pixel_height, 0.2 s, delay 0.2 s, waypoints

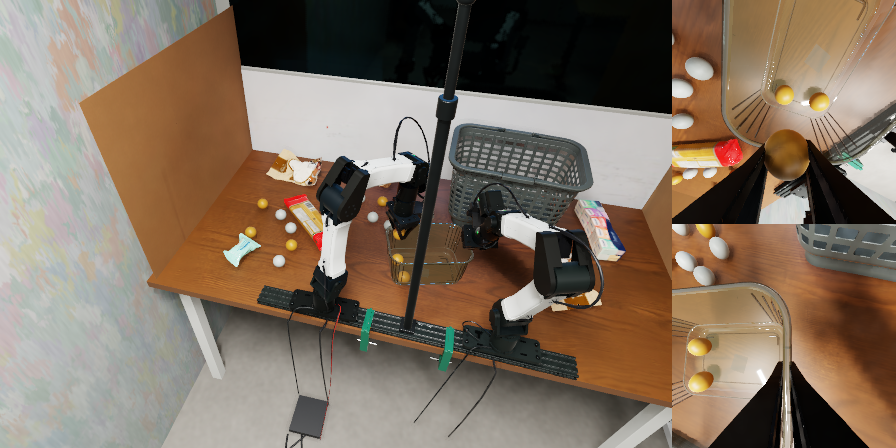R 413 900 898, -13 85 52, 99 13 3, 7. L 199 864 905, -3 100 2, 34 3 -94, 34. Camera 1022, 0 68 74, 100 0 0

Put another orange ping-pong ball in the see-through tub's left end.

R468244119498501499493 L410245105499511499493
